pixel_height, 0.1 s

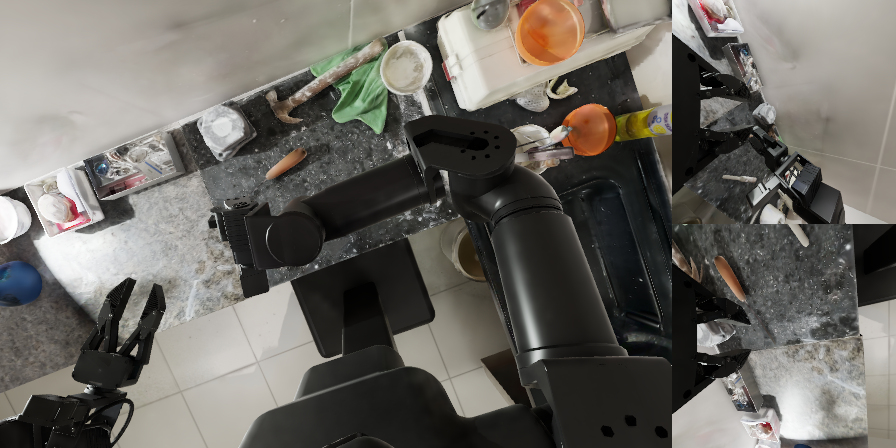R -245 752 -44, -38 92 12, -92 -36 -18, 43. L -358 590 -175, 19 45 87, 98 -1 -21, 43. Camera 880, -3 99 -10, 100 3 0

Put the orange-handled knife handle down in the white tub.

R229199121485534502501 L143287290500500500501
